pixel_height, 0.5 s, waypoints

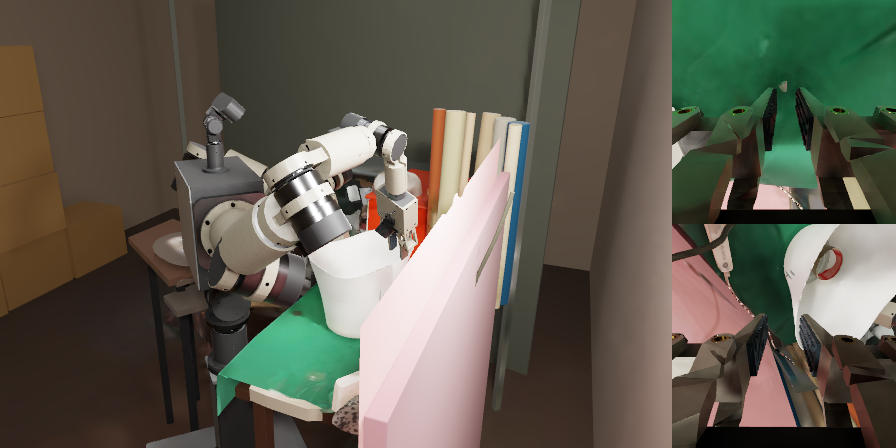R 141 476 1142, 11 86 50, -64 -32 70, 27. L 51 734 1508, 27 96 -4, 14 0 99, 16. Camera 766, 0 34 94, 100 0 0

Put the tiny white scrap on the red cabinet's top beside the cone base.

R399249290500500500501 L354285018501498498499
